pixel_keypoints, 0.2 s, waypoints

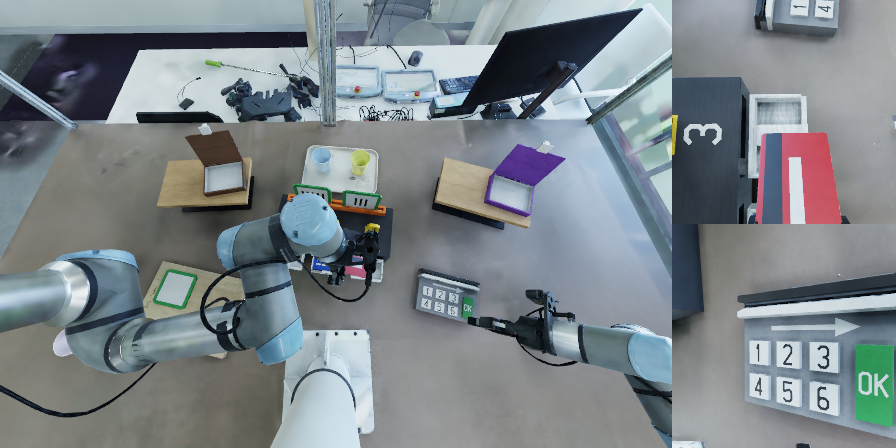R 389 277 634, -55 15 82, 79 40 46, 0. L 23 108 605, 22 38 90, -15 92 -35, 54. Camera 802, -1 -35 -94

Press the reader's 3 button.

R672631581625621572627622565 L499542500508568512509549489
